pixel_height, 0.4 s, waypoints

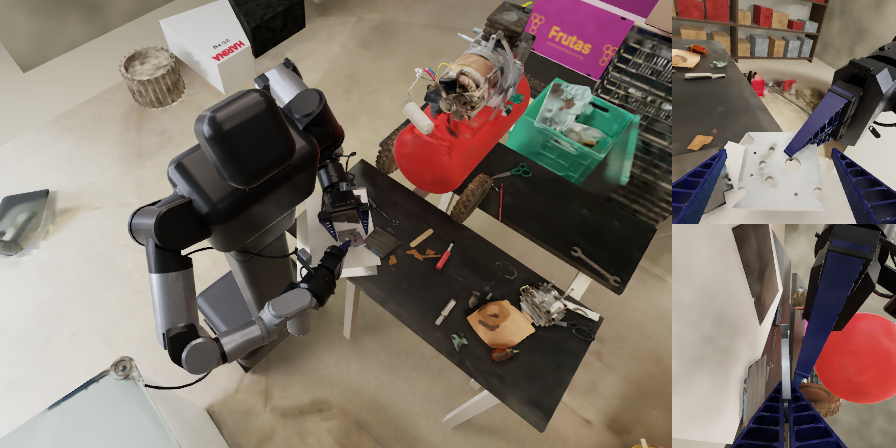R 42 1070 621, 39 27 88, 11 -96 24, 5. L 52 1061 643, 31 19 -93, -92 -18 -34, 96. Camera 1151, 0 84 54, 100 -1 0

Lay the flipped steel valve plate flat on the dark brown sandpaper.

R349241086501500499495 L351235088500500501504
